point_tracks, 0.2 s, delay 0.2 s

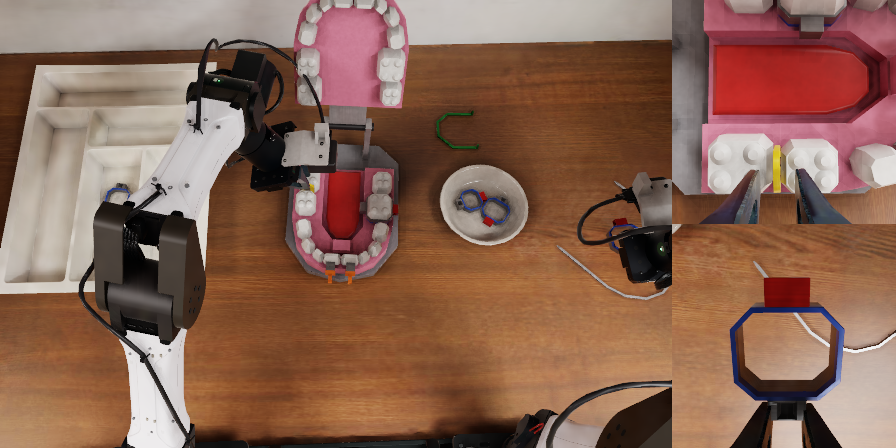R 416 50 773, 5 19 98, 99 -13 -3, 15. L -54 -72 890, 46 35 82, -5 93 -37, 19. Camera 906, 1 -36 -93
0: (682.7, 246.3, 0.655)
1: (621.8, 261.3, 0.773)
2: (647.2, 257.9, 0.772)
10: (259.6, 144.7, 0.792)
11: (301.7, 190.2, 0.883)
12: (303.4, 168.4, 0.897)

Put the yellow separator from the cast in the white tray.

0: (682.7, 246.2, 0.655)
1: (627.3, 260.5, 0.773)
2: (641.7, 258.5, 0.773)
10: (261.4, 151.2, 0.810)
11: (302.2, 195.3, 0.901)
12: (303.9, 173.9, 0.915)
